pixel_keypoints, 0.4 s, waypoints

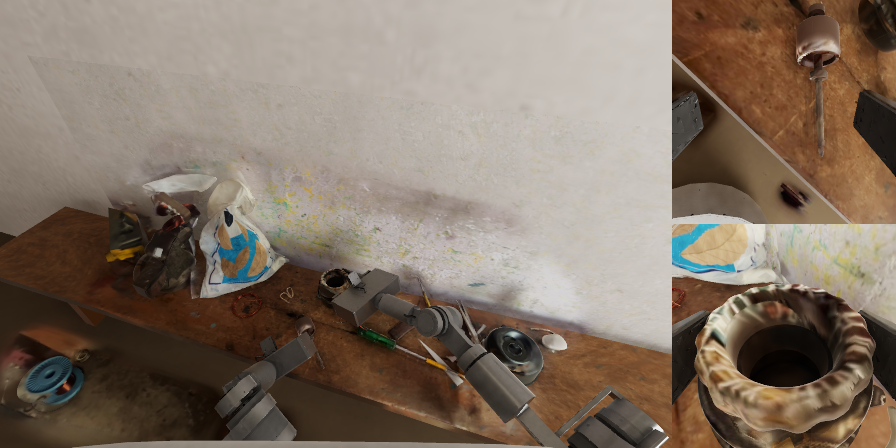R -3 162 914, -63 -14 76, 73 -43 52, 79. L -111 305 743, 8 22 97, 84 -54 6, 89. Base. Camera 809, 0 -76 -65

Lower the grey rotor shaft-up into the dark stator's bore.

R538605498501594510515577487 L451704523478673518447705520 B500500500
